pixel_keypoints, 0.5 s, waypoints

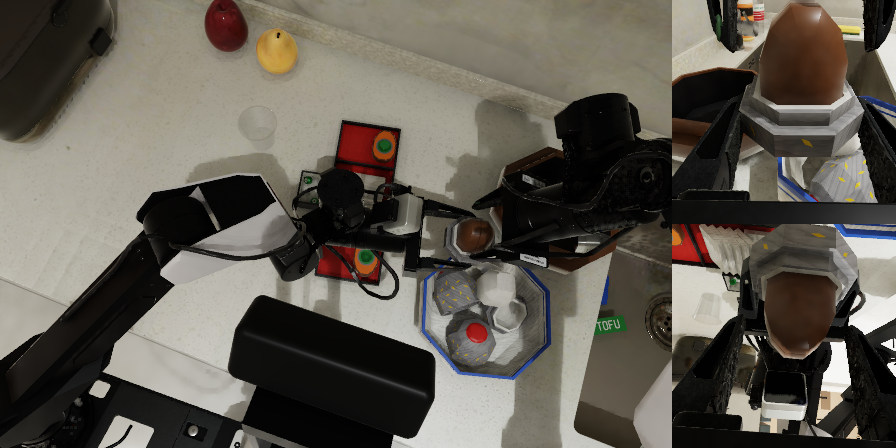R 178 8 597, -49 18 85, -13 95 -28, 60. L 175 23 645, 99 12 -11, -15 95 -28, 64. Camera 781, 1 -28 -96

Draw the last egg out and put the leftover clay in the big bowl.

R723482508640469506637555508 L541509500627563503631488497
